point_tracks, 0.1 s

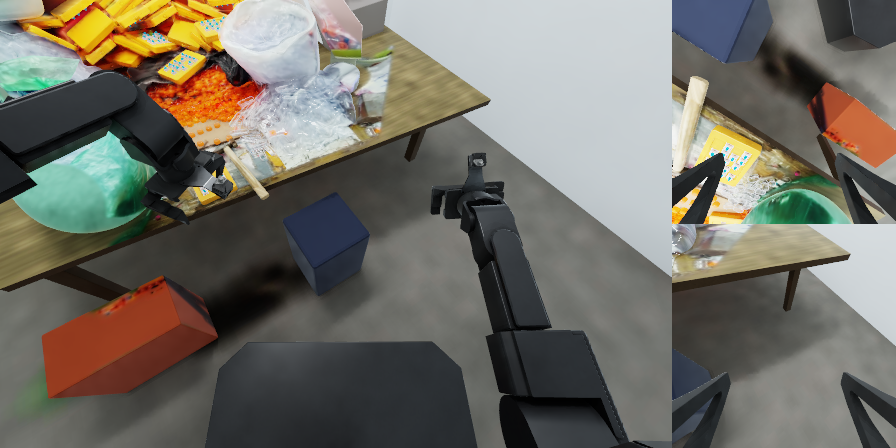R 287 -82 642, 7 -46 89, 99 -6 -11, 99. L -274 -48 548, -1 50 87, -40 79 -46, 99. Base. Camera 584, 2 -49 -87
0: (477.0, 210.0, 0.536)
1: (431.3, 190.9, 0.649)
2: (483.7, 187.5, 0.636)
10: (169.8, 158.1, 0.444)
11: (180.9, 223.7, 0.521)
12: (218.2, 179.1, 0.576)
base: (0.000, 0.000, 0.000)

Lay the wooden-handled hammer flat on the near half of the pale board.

0: (476.9, 210.0, 0.536)
1: (431.2, 191.0, 0.649)
2: (483.7, 187.5, 0.636)
10: (169.8, 158.1, 0.444)
11: (181.0, 223.7, 0.521)
12: (218.2, 179.1, 0.576)
base: (0.007, 0.007, -0.011)
